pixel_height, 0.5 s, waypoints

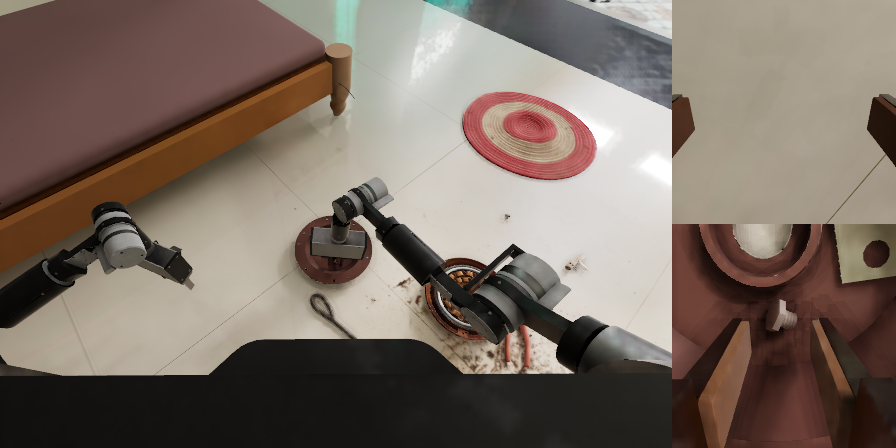R -2 850 413, -6 100 7, 100 6 -7, 25. L -411 777 326, 0 100 -1, 92 0 -38, 73. Base. Camera 878, 0 84 54, 100 0 0

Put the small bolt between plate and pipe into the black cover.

R337258064500500500501 L177280101500500500501
